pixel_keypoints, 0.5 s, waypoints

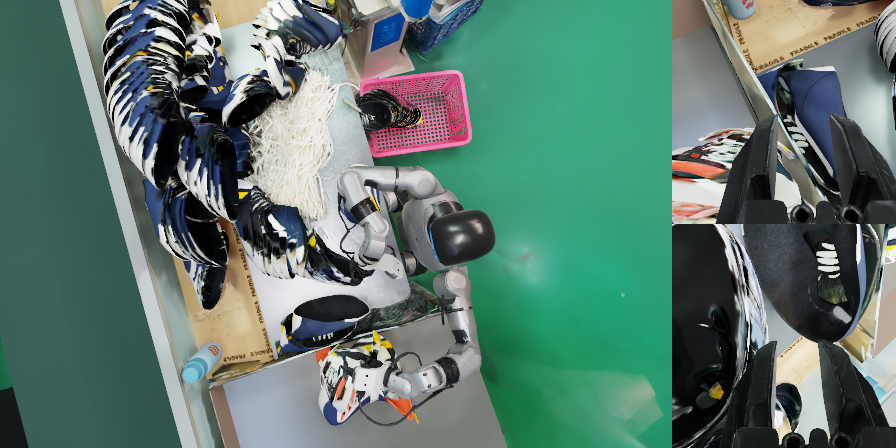R 49 156 1128, -27 59 76, -8 77 -63, 24. L 25 351 1031, -83 -13 55, 17 -98 3, 30. Camera 1322, 0 -4 -100

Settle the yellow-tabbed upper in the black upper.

R542574530523603515526619520 L551727500511689500508718500
